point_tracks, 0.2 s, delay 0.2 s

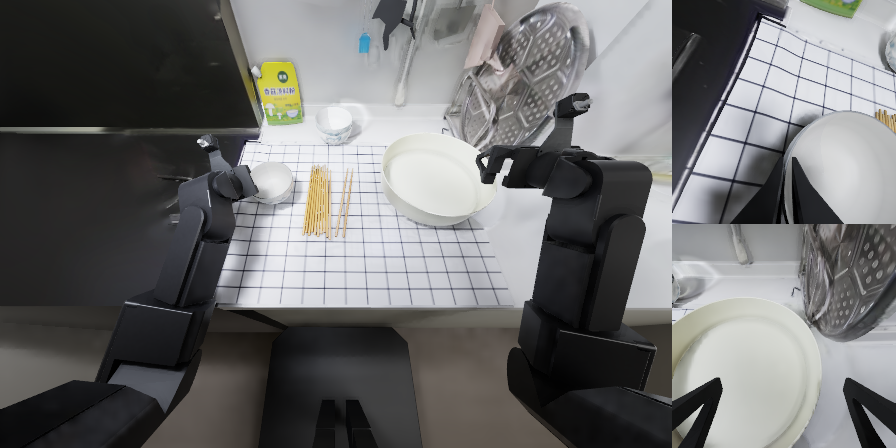R 341 -129 428, 1 -45 89, 100 1 0, 99. L -223 -107 541, 5 -31 95, 95 -29 -14, 6. Base. Camera 483, 0 -50 -86
0: (561.7, 174.1, 0.321)
1: (476.1, 159.2, 0.428)
2: (535.5, 159.9, 0.428)
10: (221.9, 188.8, 0.427)
11: (252.8, 180.1, 0.539)
12: (243.6, 183.3, 0.543)
base: (0.000, 0.000, 0.000)

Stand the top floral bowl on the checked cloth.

0: (561.6, 174.1, 0.321)
1: (476.1, 159.2, 0.428)
2: (535.5, 159.9, 0.428)
10: (221.3, 189.1, 0.428)
11: (257.1, 178.6, 0.538)
12: (238.3, 185.3, 0.545)
